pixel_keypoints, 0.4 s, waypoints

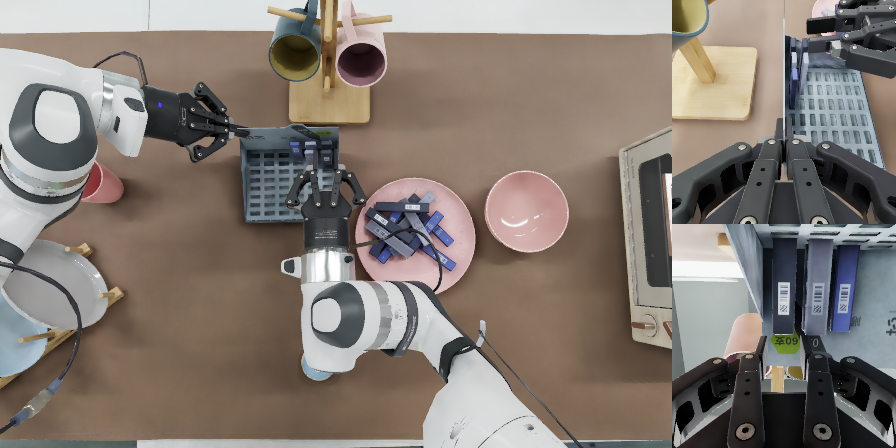R -18 -115 758, -2 -97 24, -100 2 1, 32. L -161 -156 746, 77 6 63, 2 99 -12, 3. Camera 854, 0 -12 -99

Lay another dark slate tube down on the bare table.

R495527414509426453480423443 L334341507404373508404358507
